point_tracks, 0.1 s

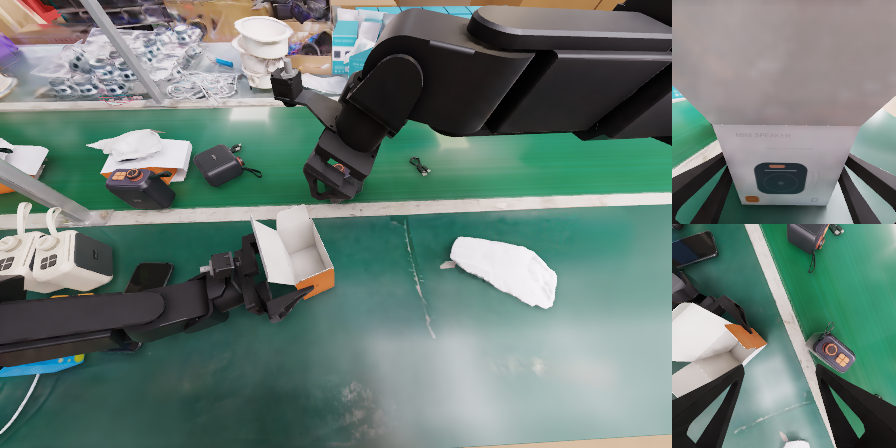R -12 -77 326, -41 34 85, 33 -81 48, 81. L -68 69 377, 91 -35 21, 41 79 -46, 98. Base. Camera 425, 0 -50 -87
0: (371.2, 111.6, 0.224)
1: (315.9, 198.5, 0.301)
2: (338.9, 151.9, 0.350)
10: (228.3, 291.4, 0.352)
11: (309.1, 294.3, 0.350)
12: (287.3, 236.0, 0.404)
base: (0.000, 0.000, 0.000)

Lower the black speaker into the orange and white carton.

0: (374.6, 104.5, 0.229)
1: (316.2, 185.7, 0.312)
2: (347.4, 143.8, 0.358)
10: (228.3, 291.3, 0.352)
11: (308.7, 293.4, 0.351)
12: (287.6, 236.6, 0.404)
